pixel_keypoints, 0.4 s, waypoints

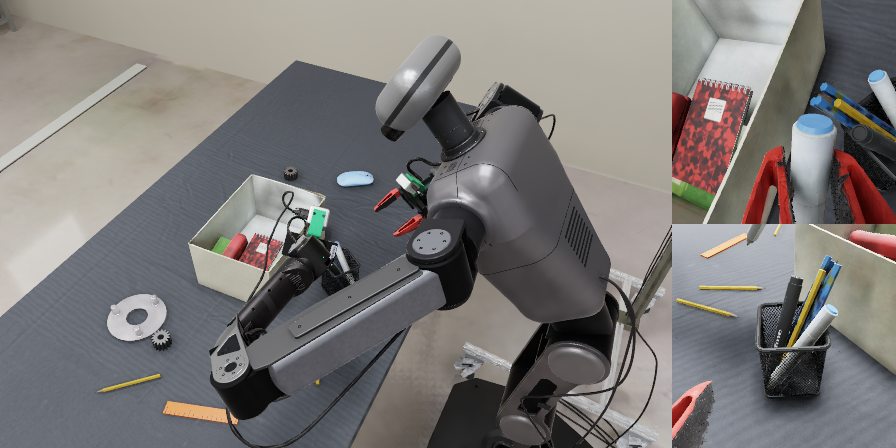R 129 -11 1391, -83 56 -5, -46 -62 64, 89. L -61 48 1279, -6 -7 100, 96 25 8, 16. Camera 1127, 0 -72 -69

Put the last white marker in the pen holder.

R594452501566516500542472503 L505524521493493510486497510
